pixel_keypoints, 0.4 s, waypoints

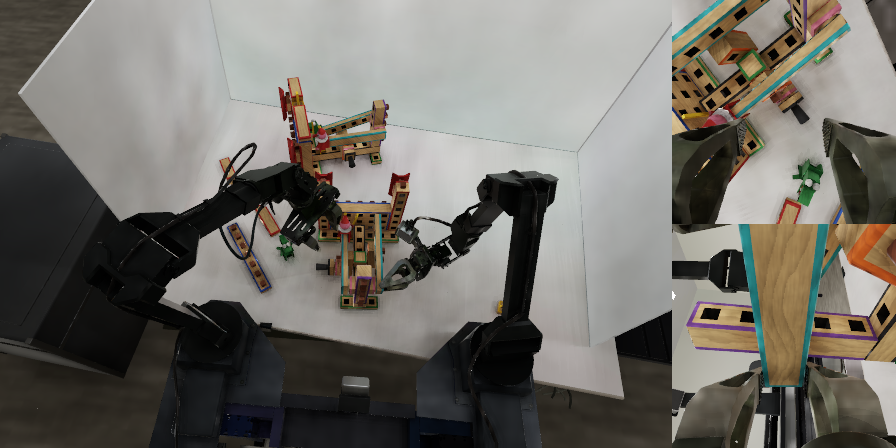R 108 142 922, -88 44 -20, -1 40 92, 31. L -24 29 899, 31 56 77, -60 74 -30, 57. Camera 996, 1 -50 -87

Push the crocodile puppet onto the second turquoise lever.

R589555500546589516545591485 L438424524439493522467472513
